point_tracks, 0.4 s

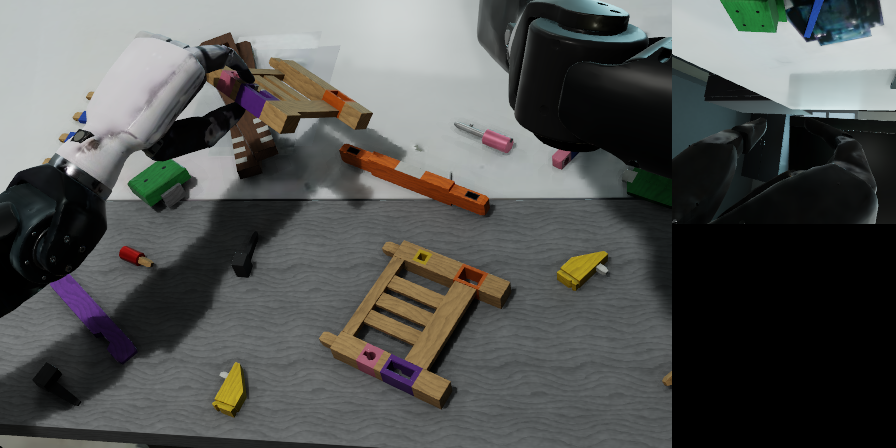R 188 -154 737, 69 -19 69, -71 -34 62, 31, tips 3 87 173, 5 141 185, -7 91 119, -28 92 121, -46 95 119. L -82 -117 824, 77 0 64, 26 -91 -31, 18, tips 14 107 163, 16 150 169, 22 103 108, 41 105 108, 58 110 105. Camera 720, -19 -61 -77
0: (484.1, 37.6, 0.654)
1: (599.7, 37.8, 0.722)
2: (544.8, 24.2, 0.753)
3: (0.003, 0.087, 0.173)
4: (0.005, 0.141, 0.185)
5: (-0.007, 0.091, 0.119)
6: (-0.028, 0.092, 0.121)
7: (-0.046, 0.095, 0.119)
10: (121.3, 78.8, 0.747)
11: (249.2, 72.2, 0.818)
12: (239.3, 113.1, 0.830)
13: (0.014, 0.107, 0.163)
14: (0.016, 0.150, 0.169)
15: (0.022, 0.103, 0.108)
16: (0.041, 0.105, 0.108)
17: (0.058, 0.110, 0.105)

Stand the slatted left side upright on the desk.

0: (483.5, 37.9, 0.654)
1: (601.8, 38.4, 0.720)
2: (542.4, 23.6, 0.754)
3: (0.003, 0.088, 0.173)
10: (127.1, 83.5, 0.728)
11: (235.7, 79.8, 0.820)
12: (227.9, 99.9, 0.827)
13: (0.014, 0.106, 0.163)
